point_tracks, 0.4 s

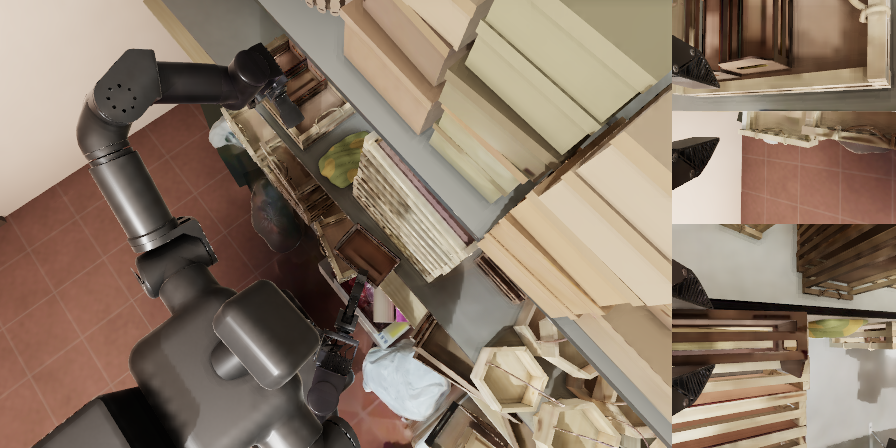R 74 140 1113, 35 -89 28, 1 -30 -95, 48. L -218 -360 1142, -27 -8 96, -78 61 -17, 45. Camera 1531, 0 -28 -96
0: (348.0, 315.5, 1.079)
1: (361.6, 276.3, 1.146)
2: (363.5, 272.0, 1.081)
10: (263.5, 87.5, 1.026)
11: (250.3, 104.5, 1.136)
12: (268.8, 91.9, 1.147)

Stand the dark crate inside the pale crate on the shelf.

0: (348.0, 315.5, 1.079)
1: (362.2, 275.0, 1.125)
2: (362.8, 273.4, 1.102)
10: (293.6, 112.0, 1.010)
11: (280.4, 119.5, 1.124)
12: (302.7, 112.6, 1.129)
